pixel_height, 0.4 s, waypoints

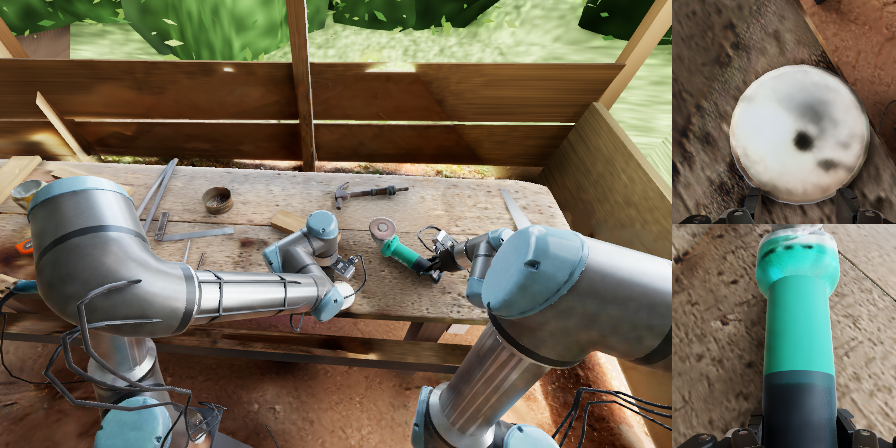R 282 862 538, -39 87 31, 62 0 79, 52. L -34 879 482, 0 100 0, -58 0 -81, 56. Camera 890, 0 77 64, 100 0 0

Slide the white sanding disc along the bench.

R424268028500500500460 L337293010500499500499
